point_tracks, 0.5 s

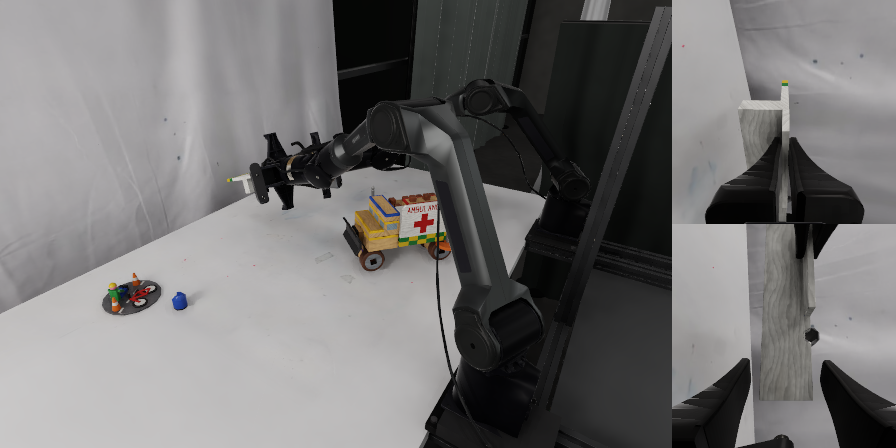R -106 -132 1018, -98 19 9, -20 -95 -23, 55. L -169 -113 923, -67 -4 75, -21 -95 -23, 5. Camera 497, 0 -88 -47
0: (340.8, 161.4, 1.007)
1: (297.1, 185.7, 1.027)
2: (290.3, 156.1, 1.009)
10: (292.5, 170.8, 0.834)
11: (260.1, 168.6, 0.921)
12: (262.8, 179.3, 0.926)

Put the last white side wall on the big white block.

0: (340.7, 161.4, 1.007)
1: (294.6, 175.0, 1.020)
2: (292.8, 167.1, 1.015)
10: (292.5, 170.9, 0.834)
11: (260.3, 169.7, 0.921)
12: (262.6, 178.3, 0.926)
